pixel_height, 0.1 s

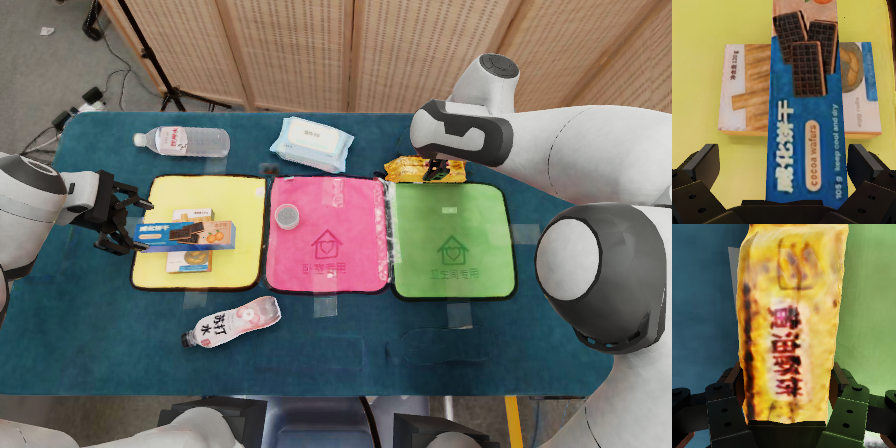R 226 812 479, -14 99 0, 2 0 -100, 52. L -407 768 299, 48 88 4, 6 2 -100, 85. Camera 850, 0 93 37, 100 0 0

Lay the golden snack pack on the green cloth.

R430163058500501499460 L158220117497500503501
